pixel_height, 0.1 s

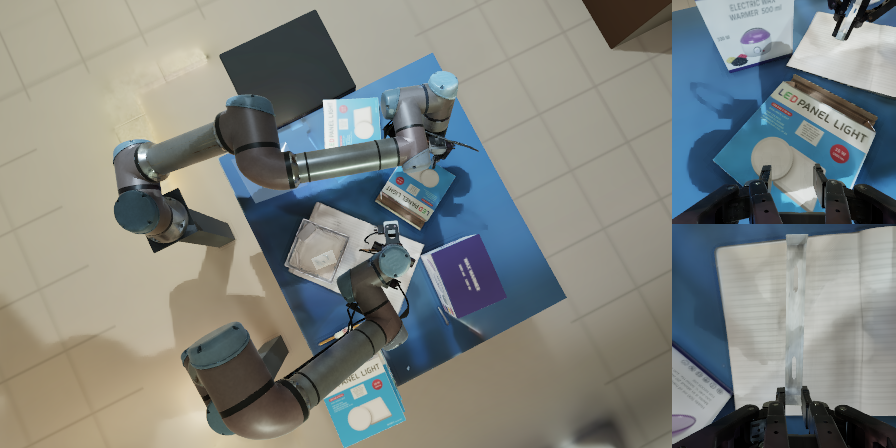R 180 1348 41, 12 99 11, -90 6 43, 19. L 281 1326 315, 2 88 -47, -100 1 -3, 45. Camera 1420, 0 100 10, 100 0 0

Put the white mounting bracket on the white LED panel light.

R377247073501522502482 L425164094500500500499
